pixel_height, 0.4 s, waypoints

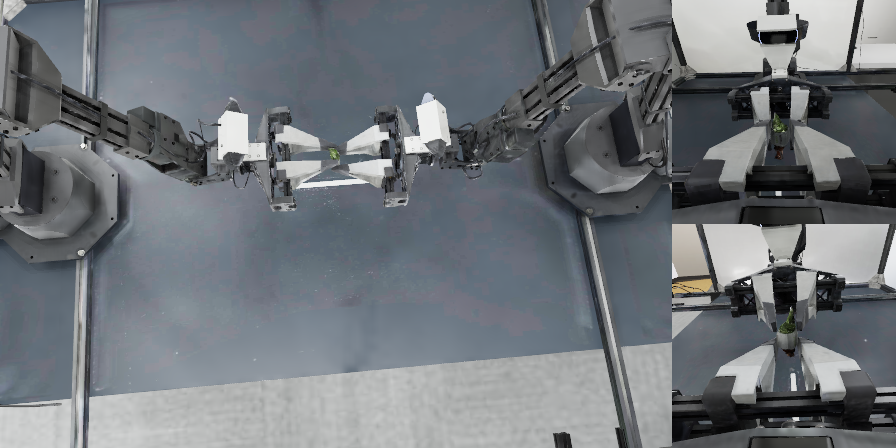R -3 763 293, -100 1 -8, -8 0 100, 20. L -15 745 292, 100 1 7, 7 2 -100, 19. Camera 890, -1 97 24, 100 1 0

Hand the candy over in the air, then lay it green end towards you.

R338159128500500500480 L330156147500499500521
